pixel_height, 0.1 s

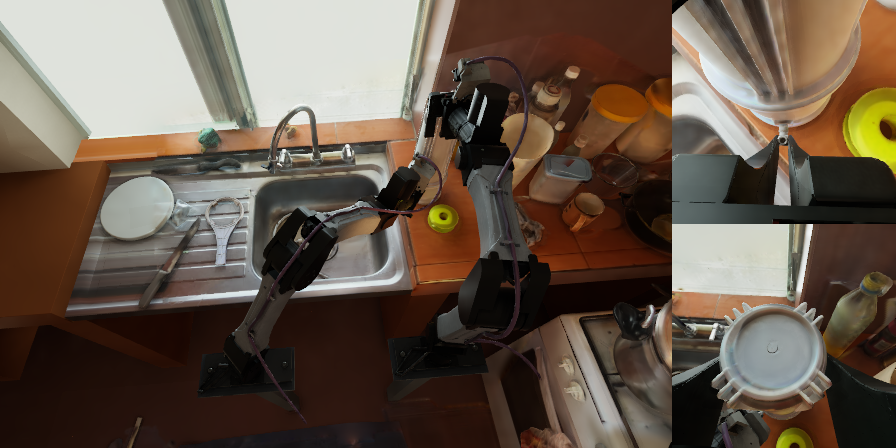R 239 581 645, -12 24 96, 99 -1 13, 82. L 196 843 590, 53 50 68, 76 7 -64, 9. Camera 1085, -2 86 52, 100 2 0

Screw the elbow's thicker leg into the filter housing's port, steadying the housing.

R441125474491499500459 L409200239512499517491
